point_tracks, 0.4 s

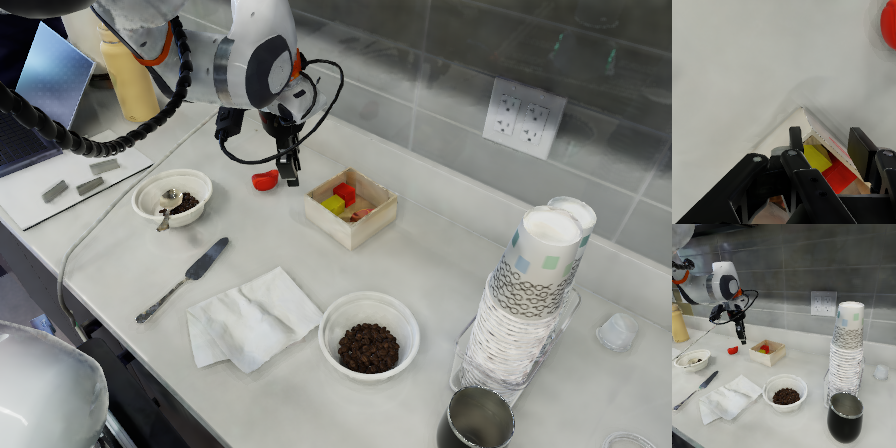R -80 -96 937, 8 66 75, 2 -75 66, 40. Camera 695, 0 -72 -69
0: (283.5, 121.8, 0.848)
1: (292.6, 184.3, 0.918)
2: (295.1, 162.8, 0.957)

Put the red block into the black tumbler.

0: (310.3, 112.5, 0.872)
1: (308.1, 175.6, 0.937)
2: (320.9, 157.2, 0.976)
